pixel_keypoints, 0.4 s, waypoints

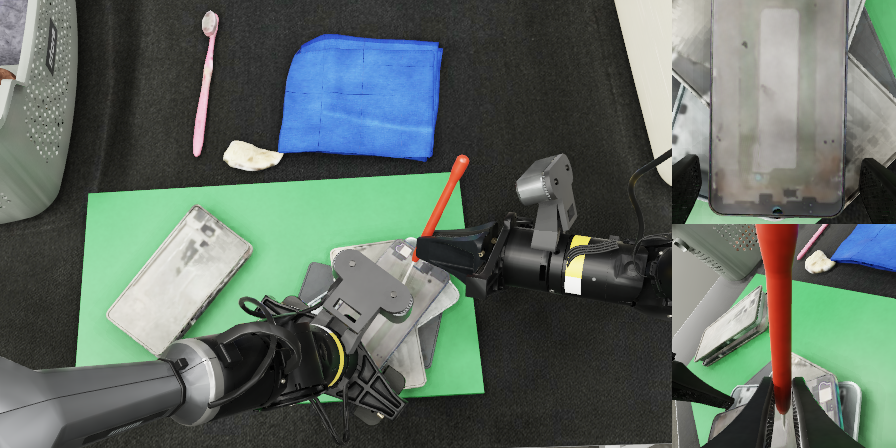R 97 19 831, -89 -14 43, 45 -33 83, 10. L 11 130 837, 24 12 96, 78 57 -26, 88. Camera 854, -3 -39 -92

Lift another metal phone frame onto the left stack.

R712563514591542519597531509 L481695500542728504481658496
